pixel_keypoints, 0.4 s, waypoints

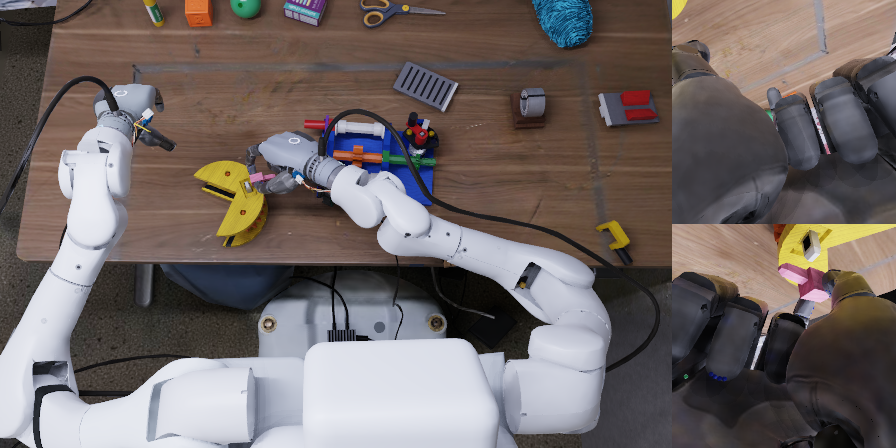R -156 -86 1197, -48 39 79, 28 92 -28, 14, tips -53 -157 226, -52 -177 227, -25 -142 130, -7 -151 124, 12 -154 121. L -317 -173 1137, 0 28 96, -38 -89 26, 65, tips -61 128 229, -62 206 228, -20 146 129, -1 148 123, 18 153 118. Camera 1279, 0 -29 -96

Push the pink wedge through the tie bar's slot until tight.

R418396506394437503397450506t500500500 L308312500320327501336390500t500500500i500499500
